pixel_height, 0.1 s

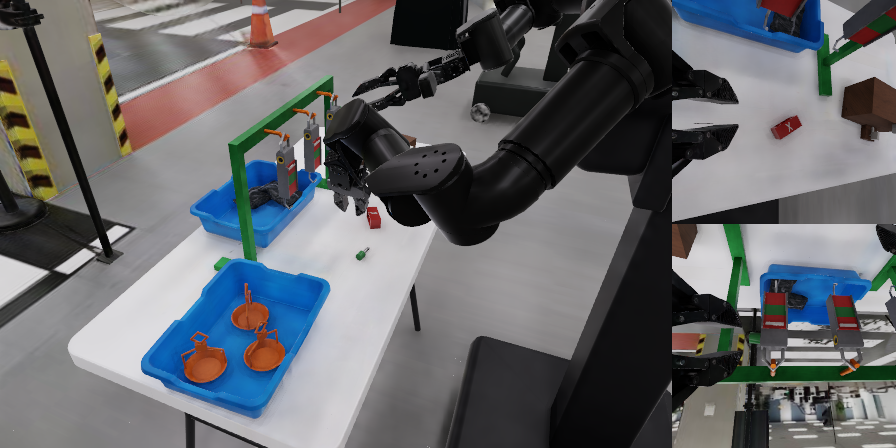R 62 420 1177, -90 41 16, -39 -91 14, 30. L 36 593 936, 8 85 52, 93 13 -34, 25. Camera 721, 0 57 83, 100 0 0

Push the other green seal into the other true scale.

R361100301500500500501 L354219106484509503504
